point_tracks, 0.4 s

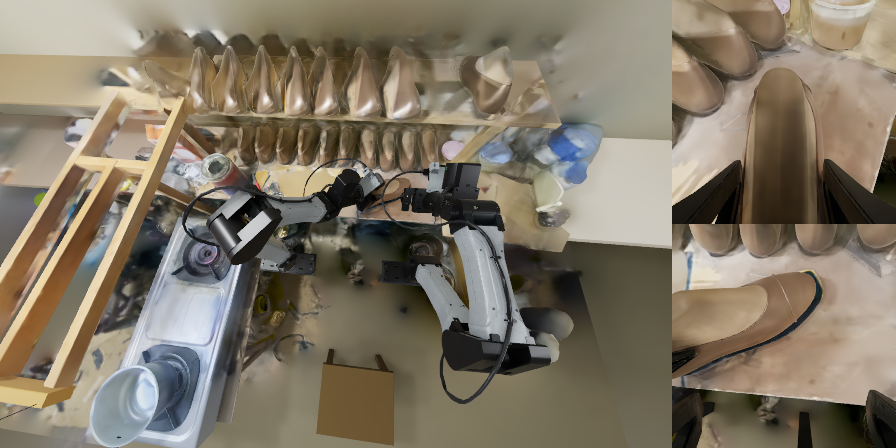R 262 -85 604, -6 -27 96, 100 2 7, 98. L 145 -120 684, 80 -25 55, 47 83 -30, 49. Camera 718, -4 -31 -95
0: (439.7, 203.8, 0.488)
1: (399.9, 197.0, 0.600)
2: (435.3, 198.2, 0.608)
10: (351.0, 196.9, 0.619)
11: (381.0, 198.6, 0.674)
12: (371.0, 183.8, 0.695)

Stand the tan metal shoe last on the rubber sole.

0: (439.7, 203.8, 0.488)
1: (399.8, 196.9, 0.600)
2: (435.4, 198.1, 0.608)
10: (351.7, 196.1, 0.619)
11: (378.2, 193.1, 0.681)
12: (374.3, 187.3, 0.689)
